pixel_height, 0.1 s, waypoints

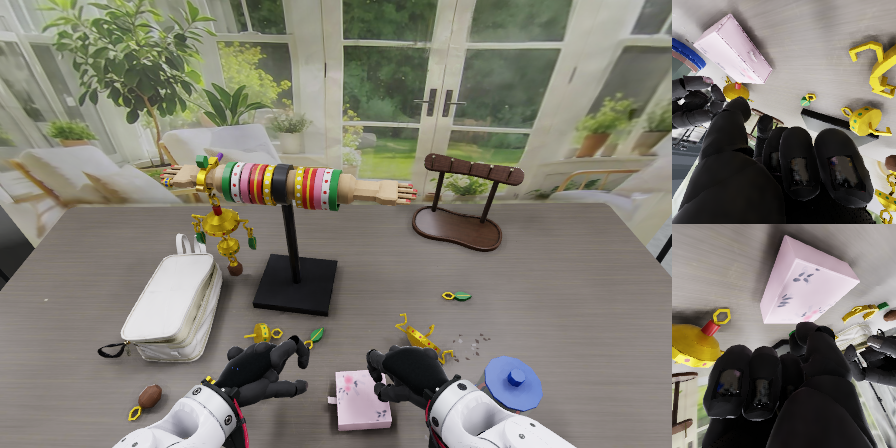R 55 614 265, -70 72 1, -1 0 -100, 0, tips -5 -147 198, 1 -143 187, -10 -117 108, 4 -115 106, 15 -113 96. L -59 596 270, 86 52 2, -3 2 100, 20, tips -13 143 196, -2 157 183, -8 129 111, 4 125 96, 20 119 86. Camera 690, -1 68 73, 100 1 0

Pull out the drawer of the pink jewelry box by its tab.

R368382070500501501500t500500500m500500500l500500500 L311381082500499504498m500500500r500500500l500500500
